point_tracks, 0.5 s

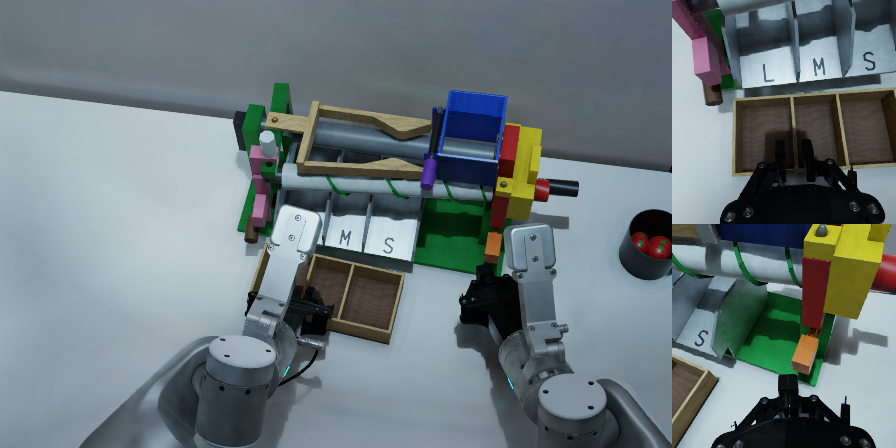R 166 58 1095, -17 -50 85, 98 -17 10, 0. L -42 79 1095, 18 -27 95, 97 22 -12, 15. Camera 1043, 0 -49 -87
0: (521.0, 340.6, 0.993)
1: (476.5, 277.7, 1.095)
2: (493.8, 274.5, 1.096)
10: (272.4, 335.9, 0.981)
11: (313.6, 299.1, 1.093)
12: (283.1, 291.7, 1.097)

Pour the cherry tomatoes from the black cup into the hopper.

0: (521.1, 337.2, 0.995)
1: (476.6, 274.8, 1.096)
2: (494.0, 271.6, 1.098)
10: (274.7, 332.2, 0.986)
11: (315.1, 296.8, 1.098)
12: (285.0, 289.7, 1.102)
